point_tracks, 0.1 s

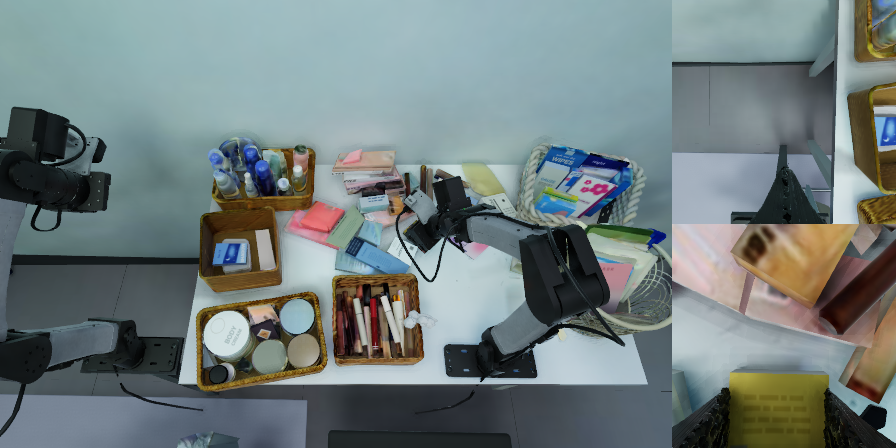R 206 17 1049, -34 11 94, 72 -61 33, 50. L -438 -49 764, -1 8 100, 100 2 1, 0. Camera 950, 2 -46 -89
0: (442.9, 225.7, 0.937)
1: (406.8, 239.0, 1.038)
2: (424.8, 222.3, 1.061)
10: (60.3, 187.5, 0.644)
11: (108.0, 198.2, 0.764)
12: (97.3, 198.0, 0.764)

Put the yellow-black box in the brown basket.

0: (443.0, 226.9, 0.936)
1: (408.2, 240.5, 1.038)
2: (424.5, 225.1, 1.060)
